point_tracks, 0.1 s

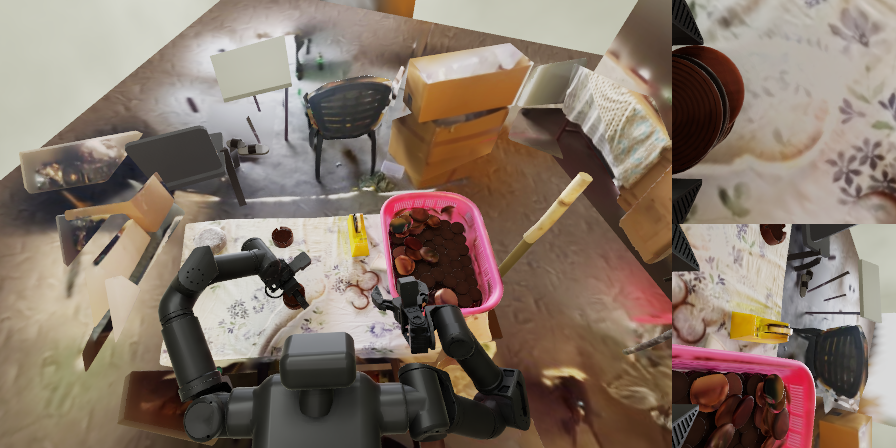R 180 185 1168, -14 -35 93, 98 -17 8, 108. L -150 274 1418, 12 48 87, 63 64 -44, 108. Camera 1348, -1 -57 -82
0: (405.3, 303.7, 1.057)
1: (373.5, 286.7, 1.163)
2: (412.9, 279.1, 1.173)
10: (289.6, 285.3, 1.314)
11: (306.8, 308.4, 1.390)
12: (287.2, 284.1, 1.446)

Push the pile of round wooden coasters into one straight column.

10: (289.4, 286.1, 1.313)
11: (304.3, 311.4, 1.384)
12: (289.5, 284.1, 1.448)
